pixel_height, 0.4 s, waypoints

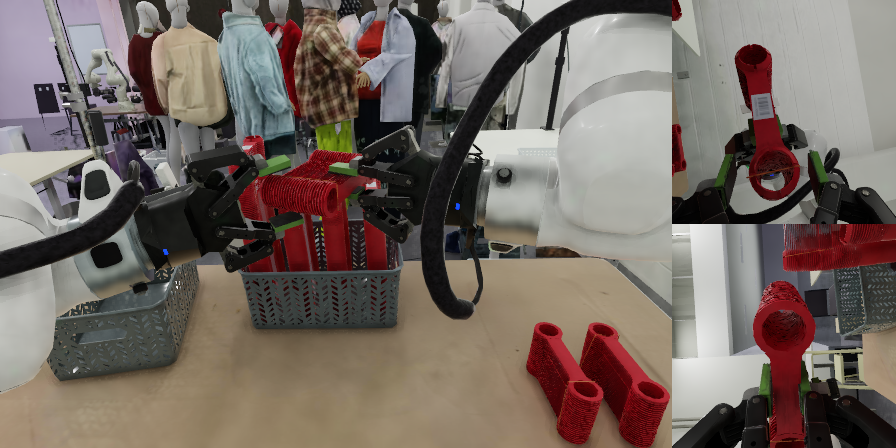R -1 160 466, -90 0 45, 0 100 0, 18. L -60 161 437, 91 -14 38, -8 -98 -16, 63. Camera 507, -2 42 91, 100 5 0

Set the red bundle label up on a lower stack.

R342180347500500500482 L291192346500499500496
